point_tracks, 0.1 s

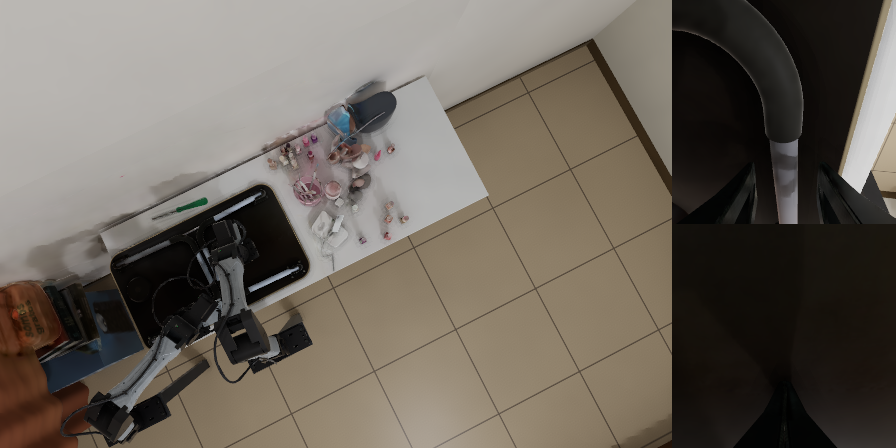R -290 95 1438, 1 4 100, 89 -45 1, 0. L -435 293 1398, -17 3 98, 45 89 5, 40. Camera 1466, 1 -9 -100
0: (236.9, 255.0, 1.318)
1: (242.7, 255.2, 1.438)
2: (248.3, 252.3, 1.438)
10: (190.7, 325.2, 1.280)
11: (200.9, 326.4, 1.400)
12: (191.9, 309.4, 1.397)

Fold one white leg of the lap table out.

0: (238.5, 256.8, 1.333)
1: (245.2, 258.8, 1.452)
2: (250.7, 256.0, 1.452)
10: (192.3, 323.1, 1.302)
11: (202.6, 323.9, 1.422)
12: (193.5, 307.5, 1.418)
